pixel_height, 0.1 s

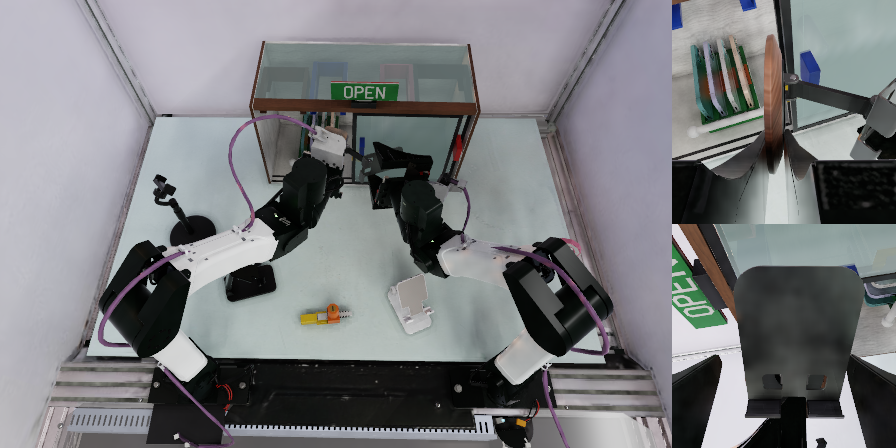R 71 728 581, -17 8 98, -11 99 -10, 86. L -17 726 579, 31 16 94, 94 8 -33, 10. Camera 955, -2 86 51, 100 2 0

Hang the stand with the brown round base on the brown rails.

R377163224499500499499 L335161235502499498490
